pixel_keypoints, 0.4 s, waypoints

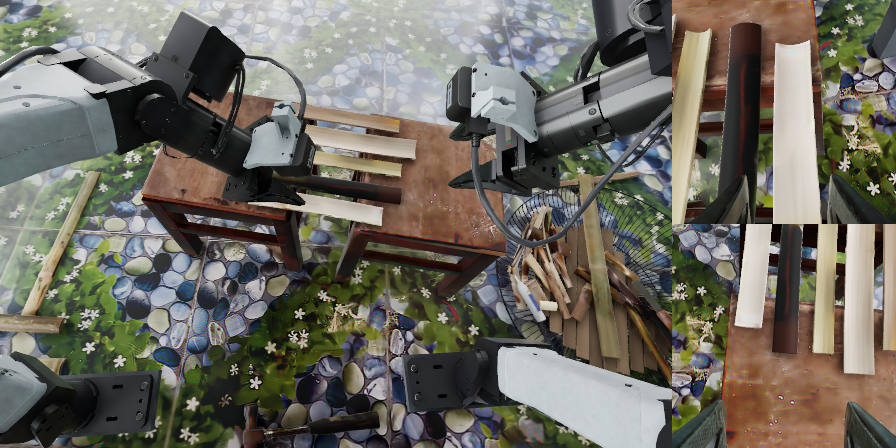R 147 -77 392, -57 15 81, 9 -96 25, 59. L -52 -53 469, 70 34 63, -16 93 -32, 40. Camera 714, 6 -39 -92

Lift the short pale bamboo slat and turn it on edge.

R742339500624446502625360499 L392394531461480534468429532
